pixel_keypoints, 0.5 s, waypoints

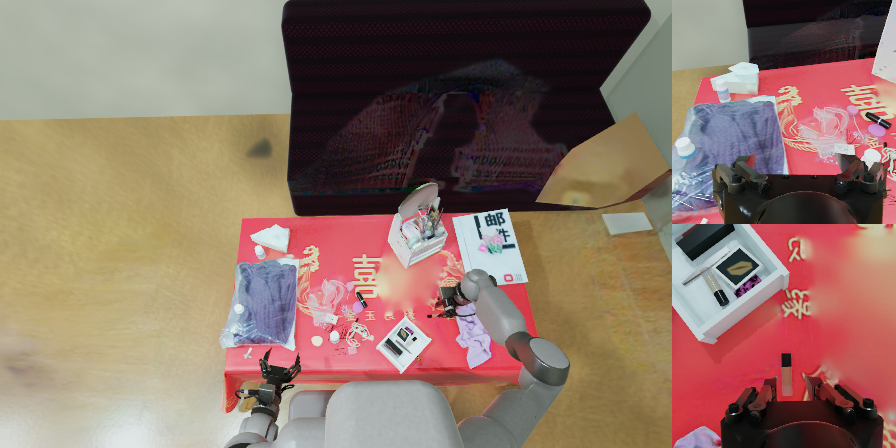R 389 339 1488, -20 49 85, -13 -87 47, 31. L -169 418 1279, 13 -46 88, 99 14 -7, 88. Camera 1518, -2 -48 -88

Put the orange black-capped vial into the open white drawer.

R611621517600648514596625518
